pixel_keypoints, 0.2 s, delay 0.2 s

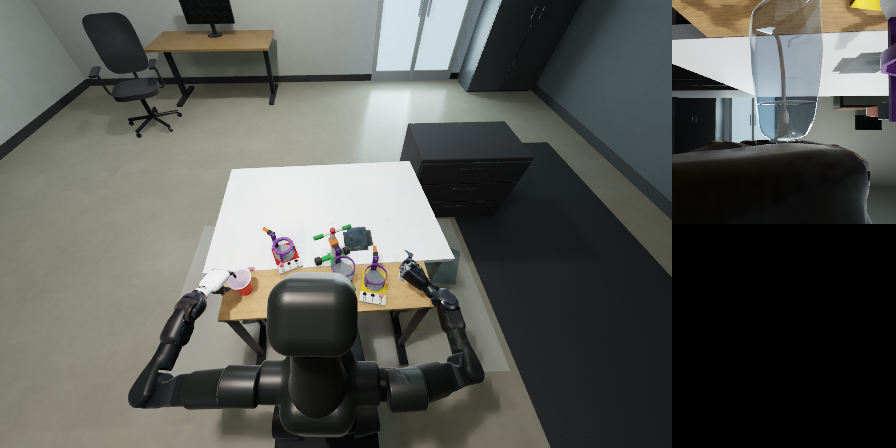R 315 161 1143, 2 -51 86, -100 -1 1, 24, tips -54 93 165, -58 136 178, -50 91 113, -69 94 108, -86 95 101. L -431 247 1094, 10 49 87, 30 -84 44, 44, tips -5 113 152, -4 179 160, 16 107 102, 27 112 103, 43 113 105. Camera 1141, 0 -63 -78

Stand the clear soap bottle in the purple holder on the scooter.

R578581479572553481568553480t500500500i500500500 L385569498405569499397596497t500500500i500500500
